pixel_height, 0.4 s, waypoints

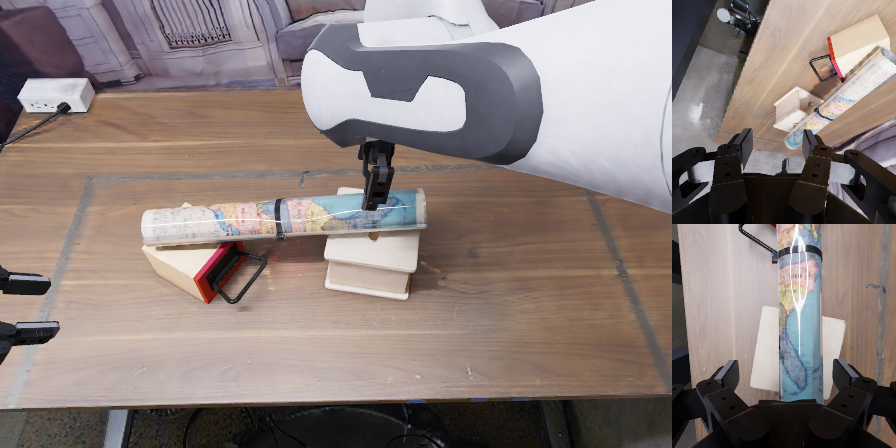R 44 531 441, -11 99 0, -2 -1 100, 85. L -295 439 203, 63 71 32, -45 0 89, 45. Camera 792, 0 82 57, 100 0 0

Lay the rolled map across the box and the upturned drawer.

R442191299499498500501 L034307354500500500499
